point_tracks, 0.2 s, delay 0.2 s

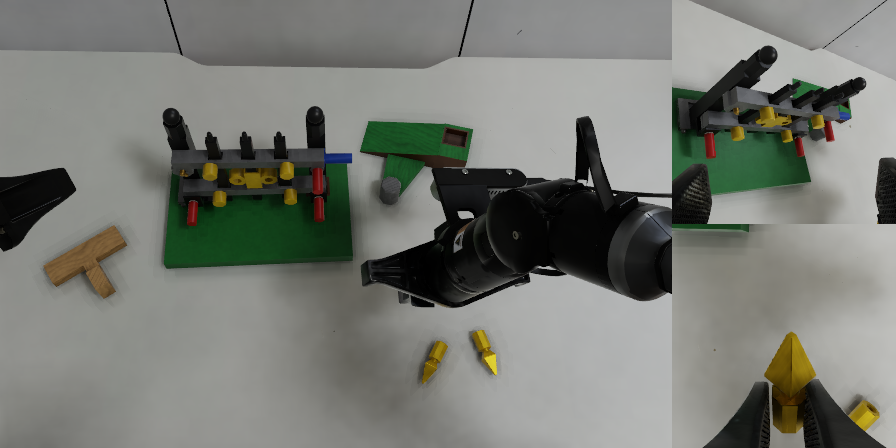R 83 67 649, -30 32 90, 95 4 30, 14. L -249 -25 521, 55 -43 72, 73 -16 -66, 69. Camera 700, 0 -47 -89
0: (473.9, 258.4, 0.541)
1: (401.3, 289.3, 0.644)
2: (431.1, 289.5, 0.654)
10: (-121.1, 262.0, 0.435)
11: (58.3, 183.0, 0.491)
12: (13.4, 203.9, 0.550)

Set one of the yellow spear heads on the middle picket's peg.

0: (416.6, 225.2, 0.522)
1: (336.3, 215.1, 0.622)
2: (353.5, 210.4, 0.631)
10: (-121.2, 262.0, 0.435)
11: (58.5, 182.9, 0.491)
12: (13.3, 203.9, 0.550)
